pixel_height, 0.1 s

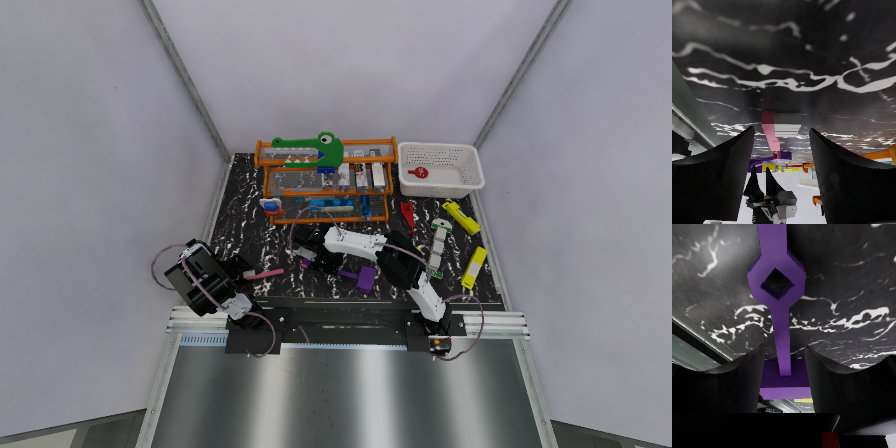R -3 934 332, 4 100 -1, 31 -1 95, 44. L -341 958 320, 25 97 7, -24 -1 97, 60. Camera 975, -1 87 49, 100 1 0

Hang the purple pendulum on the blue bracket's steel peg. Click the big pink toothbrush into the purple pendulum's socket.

R339272021498500497499 L248275016500500500501
